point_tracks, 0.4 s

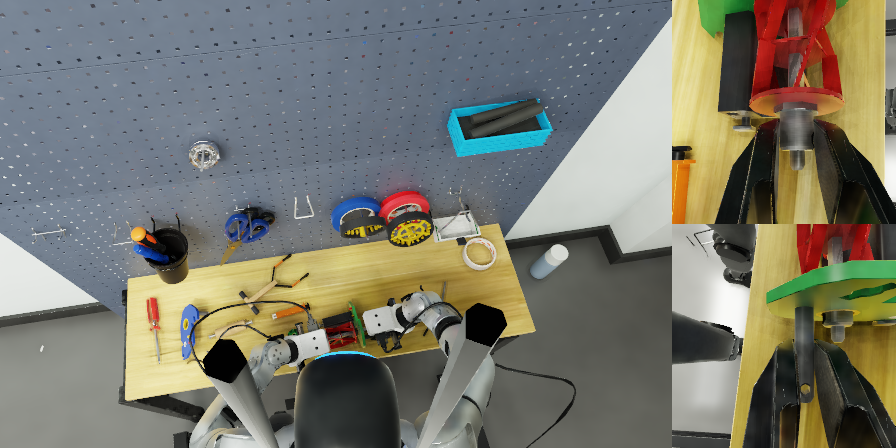R 86 251 1080, -58 50 64, -27 -86 43, 10. L -35 268 1086, 60 0 80, 27 94 -20, 18. Camera 1128, 1 -43 -90
0: (409.6, 314.7, 1.003)
1: (375.8, 341.2, 1.074)
2: (371.8, 328.5, 1.087)
10: (284.5, 352.6, 0.990)
11: (322.9, 349.7, 1.082)
12: (318.6, 333.3, 1.089)

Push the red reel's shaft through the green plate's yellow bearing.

0: (409.6, 314.7, 1.003)
1: (375.1, 339.1, 1.076)
2: (372.4, 330.6, 1.084)
10: (287.1, 351.7, 0.990)
11: (324.3, 345.8, 1.084)
12: (321.7, 335.7, 1.088)
